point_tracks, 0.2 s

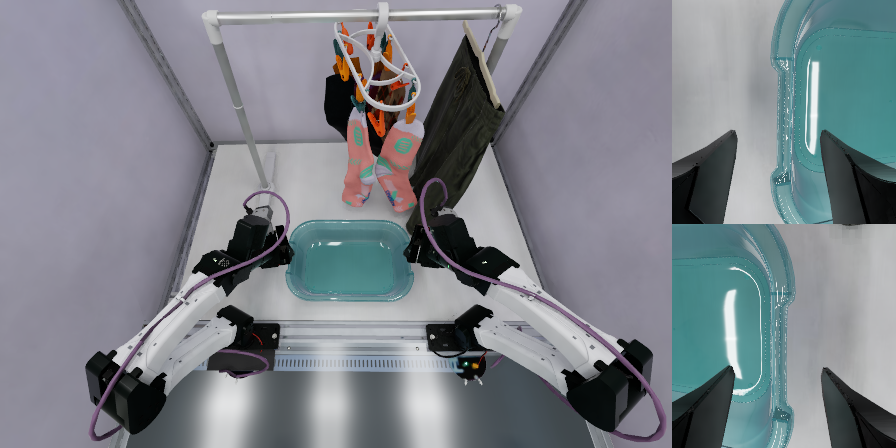R 222 81 801, -21 -18 96, 96 15 24, 55. L -152 84 817, 26 -18 95, 95 -16 -28, 56. Camera 865, -3 -49 -87
0: (439.3, 266.6, 0.686)
1: (403.3, 251.1, 0.792)
2: (427.3, 254.5, 0.810)
10: (261.5, 267.1, 0.703)
11: (294.7, 251.7, 0.807)
12: (270.9, 255.1, 0.828)

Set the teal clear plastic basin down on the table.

0: (438.9, 267.0, 0.687)
1: (403.2, 251.4, 0.793)
2: (427.1, 254.8, 0.811)
10: (261.7, 266.9, 0.705)
11: (294.7, 251.7, 0.808)
12: (271.3, 255.1, 0.829)
